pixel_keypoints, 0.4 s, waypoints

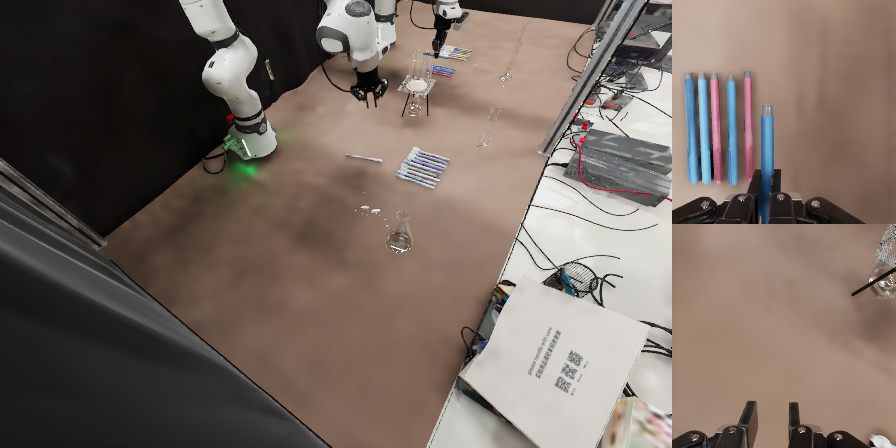R 133 -451 1139, 21 39 90, 98 -10 -19, 25. L 478 -803 1448, 5 62 78, -54 67 -50, 9. Camera 840, -8 -59 -81

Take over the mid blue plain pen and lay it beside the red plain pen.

R531313520527361501538350521 L606230532601269535602268529
